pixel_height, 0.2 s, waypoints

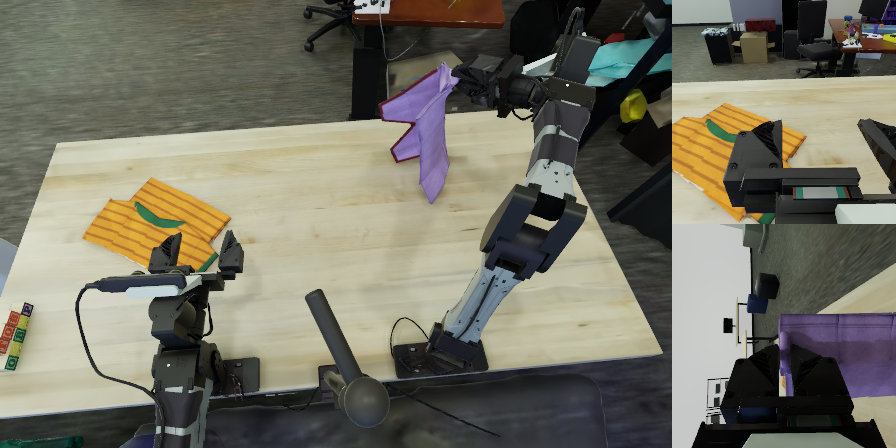R 246 523 641, -69 27 67, 34 94 -2, 12. L -294 685 352, -6 4 100, 100 2 6, 93. Camera 851, -1 87 48, 100 1 0

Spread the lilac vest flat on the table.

R454082322501499497488
